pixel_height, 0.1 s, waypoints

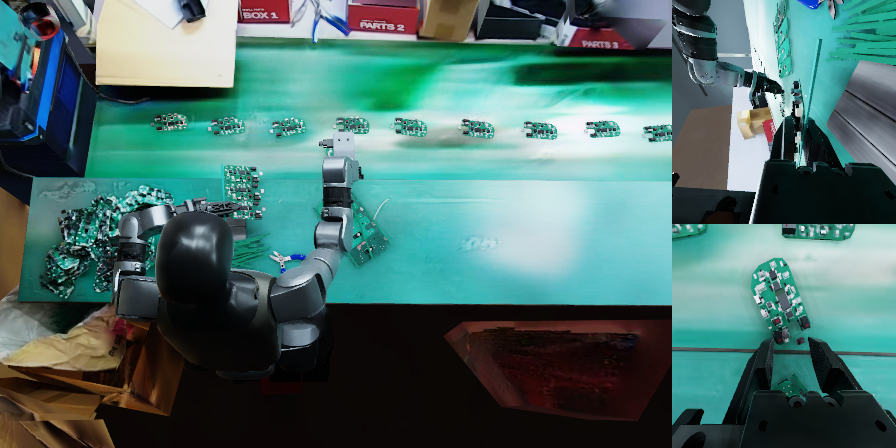R 16 1349 556, 0 93 37, 100 -1 3, 36. L -227 1287 439, 89 37 28, -35 93 -9, 7. Camera 1360, 0 95 30, 100 0 0

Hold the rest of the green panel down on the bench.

R342170007503503497464 L235209074500501500493
